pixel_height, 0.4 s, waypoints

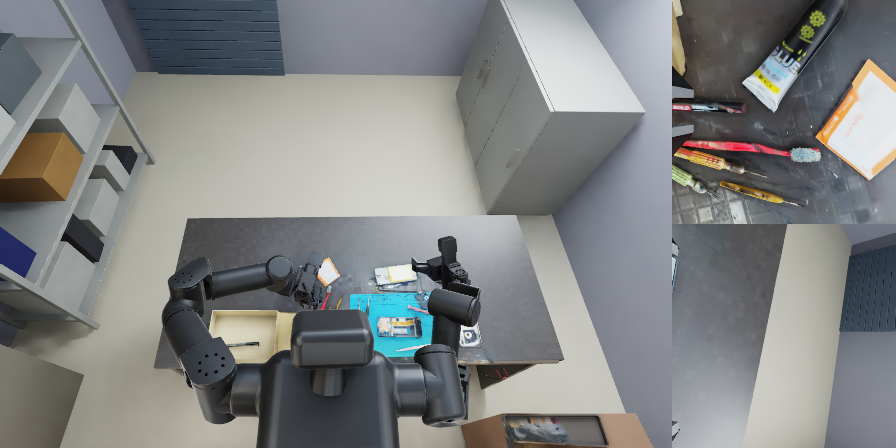R 321 1110 592, -23 57 79, 96 -1 29, 107. L -71 1245 462, 0 100 0, 97 0 -23, 21. Camera 1329, 1 84 54, 100 -2 0

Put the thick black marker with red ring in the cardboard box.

L310309020500501500501
